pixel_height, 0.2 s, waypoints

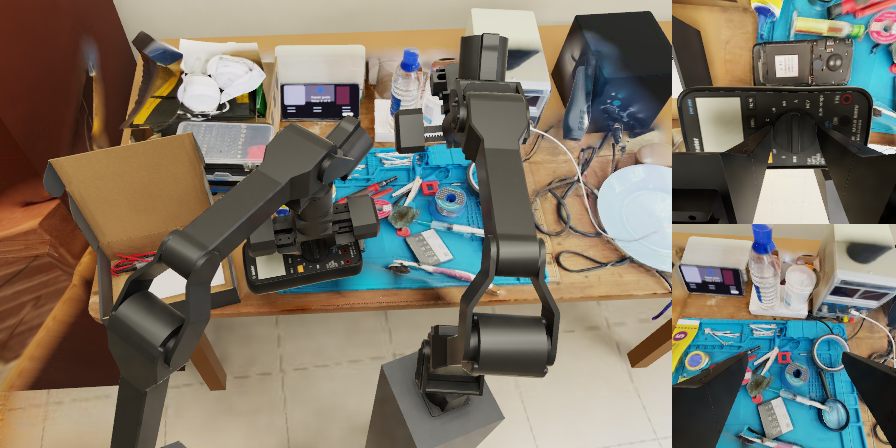R 176 653 591, 1 77 63, 100 -5 5, 86. L -36 744 438, -2 100 10, 98 0 19, 37. Camera 859, 0 84 54, 100 0 0

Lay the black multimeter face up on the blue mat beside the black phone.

R451131206 L342254102500501500463
